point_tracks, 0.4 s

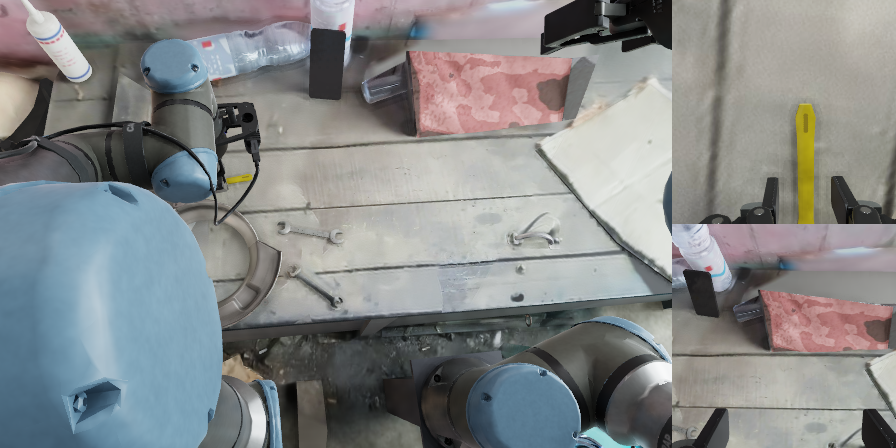R 262 -190 443, -10 -14 98, 99 -7 10, 87. L -223 -91 809, -5 35 94, 24 91 -33, 39. Camera 765, 5 -34 -94
0: (690.4, 0.1, 0.325)
1: (536.0, 45.0, 0.438)
2: (631.1, 42.3, 0.448)
10: (205.1, 144.1, 0.697)
11: (222.5, 190.3, 0.800)
12: (218.0, 163.6, 0.819)

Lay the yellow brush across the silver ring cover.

0: (690.4, 0.1, 0.325)
1: (535.7, 45.0, 0.438)
2: (631.3, 42.3, 0.448)
10: (207.0, 147.8, 0.706)
11: (222.4, 184.2, 0.816)
12: (220.9, 175.1, 0.822)
